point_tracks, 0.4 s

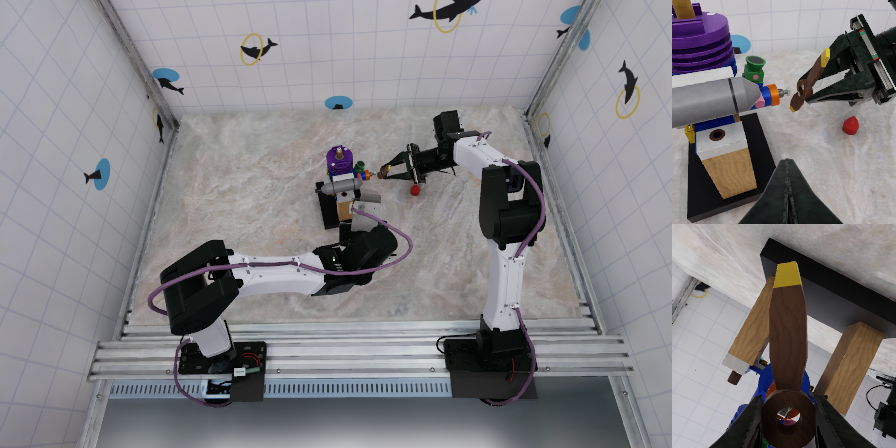R 134 -136 1027, -88 19 44, 20 98 -2, 27. L 71 -30 893, 15 -68 71, 99 10 -12, 0. Camera 945, -4 -49 -87
0: (432.0, 160.3, 0.974)
1: (385.2, 163.4, 1.027)
2: (388.7, 180.8, 1.027)
10: (361.3, 249.4, 0.808)
11: (371.3, 211.5, 0.892)
12: (362.6, 210.6, 0.894)

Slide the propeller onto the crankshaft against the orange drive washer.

0: (432.2, 159.8, 0.972)
1: (385.6, 164.3, 1.026)
2: (388.7, 179.2, 1.025)
10: (361.2, 249.4, 0.808)
11: (371.2, 211.5, 0.892)
12: (362.5, 210.6, 0.894)
